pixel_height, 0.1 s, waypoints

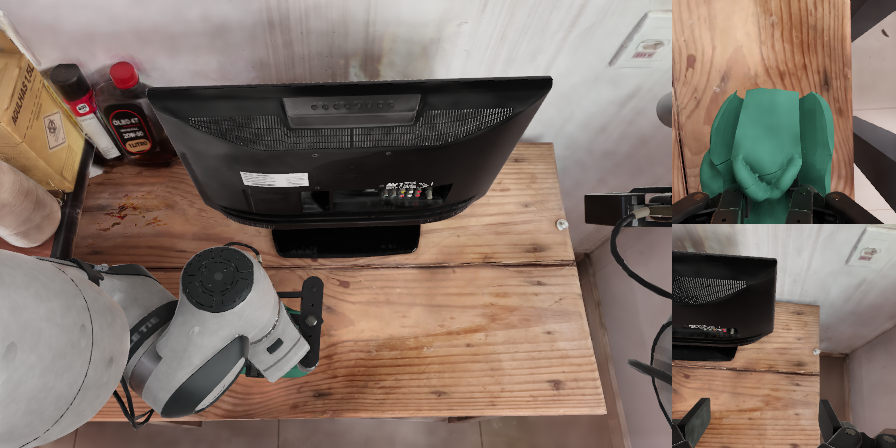R 306 474 228, 1 89 46, 100 -4 5, 89. L -109 828 159, 2 100 3, -6 3 -100, 31. Camera 975, 0 92 40, 100 0 0

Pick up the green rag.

L283352110500499500469
